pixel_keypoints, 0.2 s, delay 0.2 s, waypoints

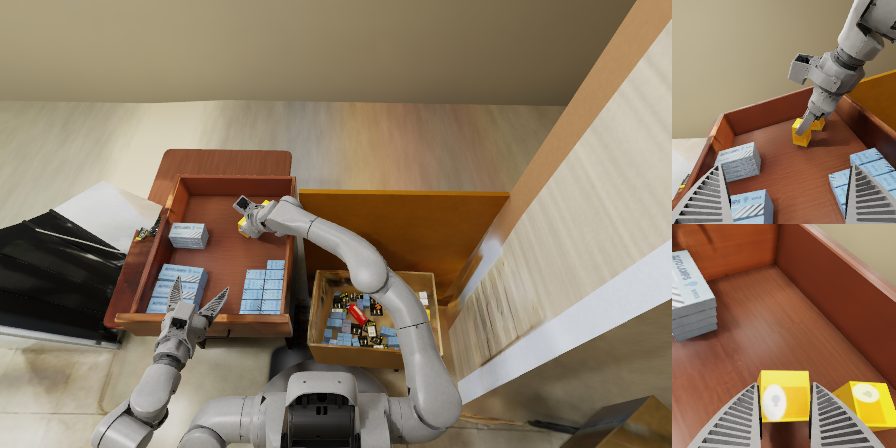R -313 -4 1282, -44 4 90, 57 -76 32, 49. L -361 168 980, 0 -55 84, 95 25 17, 119. Camera 1136, 2 -57 -82

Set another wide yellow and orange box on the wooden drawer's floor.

R422498504408509505419492502
